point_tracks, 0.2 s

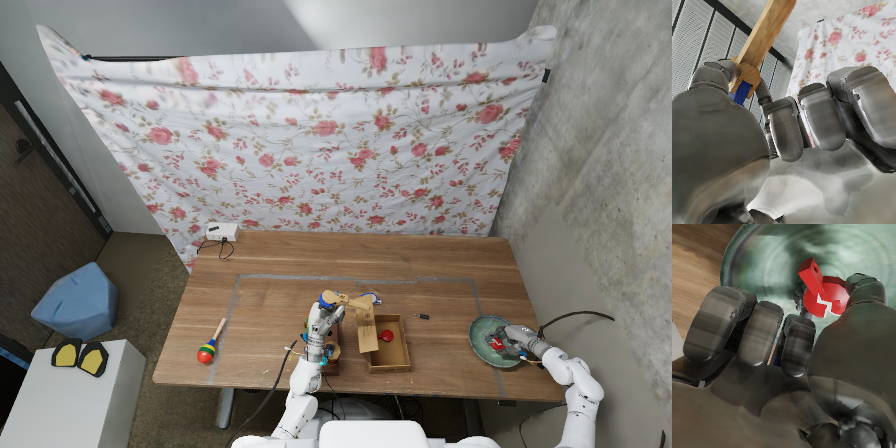R 606 449 1324, -18 64 75, -25 71 -66, 44, tips -62 -136 235, -59 -192 236, -29 -144 135, -8 -146 131, 11 -151 124. L 19 231 1053, 78 -43 -46, 3 -71 70, 20, tips -65 151 222, -66 180 222, -32 151 125, -12 153 123, 9 160 116. Camera 1332, 0 -67 -75
0: (517.3, 331.8, 1.234)
1: (498.8, 337.2, 1.345)
2: (499.7, 353.2, 1.303)
3: (-0.062, -0.136, 0.235)
4: (-0.059, -0.192, 0.236)
5: (-0.029, -0.144, 0.135)
6: (-0.008, -0.146, 0.131)
7: (0.011, -0.151, 0.124)
10: (312.1, 314.8, 1.109)
11: (342.5, 296.5, 1.067)
12: (342.3, 308.2, 1.039)
13: (-0.065, 0.151, 0.222)
14: (-0.066, 0.180, 0.222)
15: (-0.032, 0.151, 0.125)
16: (-0.012, 0.153, 0.123)
17: (0.009, 0.160, 0.116)

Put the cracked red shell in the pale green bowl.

0: (516.5, 331.7, 1.238)
1: (498.3, 342.2, 1.335)
2: (498.5, 347.3, 1.322)
3: (-0.062, -0.136, 0.236)
4: (-0.059, -0.191, 0.236)
10: (312.1, 314.8, 1.109)
11: (342.4, 299.3, 1.060)
12: (342.3, 305.2, 1.046)
13: (-0.066, 0.151, 0.222)
